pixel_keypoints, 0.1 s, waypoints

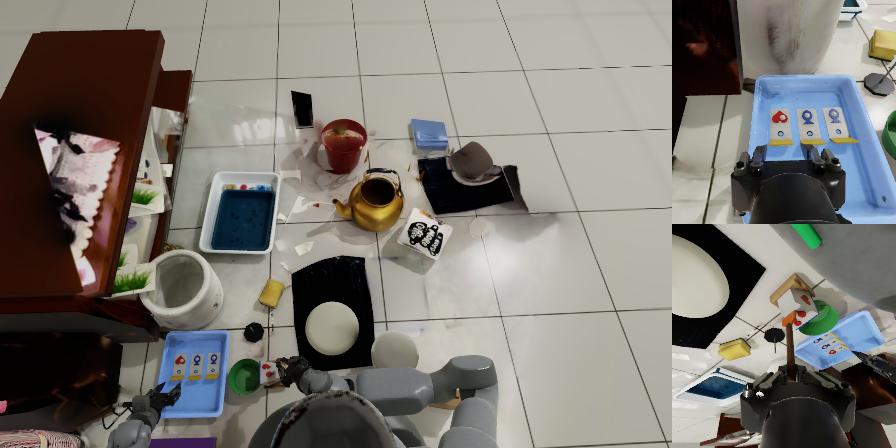R -178 424 1261, -56 -1 83, -64 64 -43, 12. L -556 543 1386, -2 -12 99, 100 -3 2, 52. Camera 1542, 0 -48 -88

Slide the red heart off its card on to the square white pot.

R461722500445701498440709502 L323767507350737507326740507
